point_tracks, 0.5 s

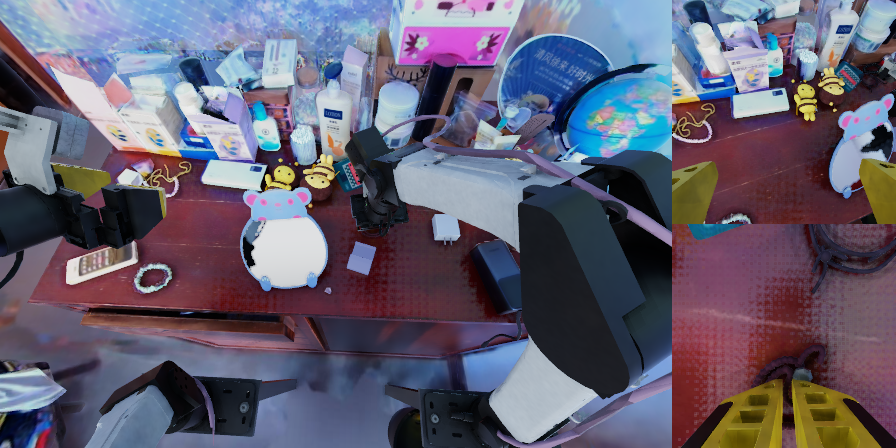R 79 -7 613, -2 25 97, 99 -12 5, 6. L -268 -47 365, 33 -39 86, 93 25 -25, 92. Camera 556, -2 -47 -88
0: (382.5, 202.3, 0.497)
1: (366.9, 221.2, 0.613)
2: (378.7, 219.9, 0.614)
10: (2.1, 223.3, 0.262)
11: (161.9, 197.3, 0.351)
12: (95.7, 177.8, 0.379)

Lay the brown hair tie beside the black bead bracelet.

0: (396.2, 183.1, 0.474)
1: (378.3, 204.2, 0.590)
2: (388.4, 203.0, 0.591)
10: (2.3, 223.5, 0.262)
11: (162.1, 197.5, 0.351)
12: (96.0, 177.9, 0.379)
